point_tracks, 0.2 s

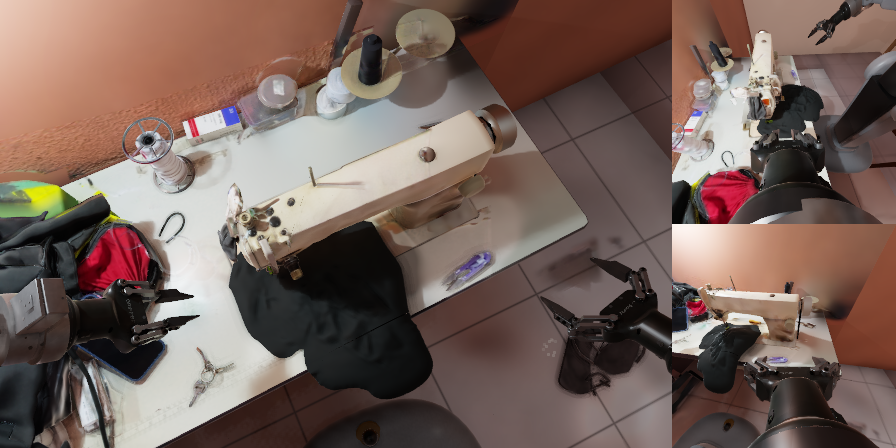R 350 81 718, -46 -42 78, 82 -54 19, 102. L -213 121 687, 59 4 81, 36 88 -31, 29. Camera 878, 0 -32 -95
0: (641.5, 323.3, 0.624)
1: (535.9, 299.8, 0.706)
2: (593.9, 255.0, 0.730)
10: (110.2, 316.9, 0.591)
11: (195.0, 322.8, 0.680)
12: (185.9, 291.3, 0.695)

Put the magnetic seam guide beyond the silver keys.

10: (102.2, 280.5, 0.572)
11: (193.4, 292.0, 0.658)
12: (181.6, 253.6, 0.675)
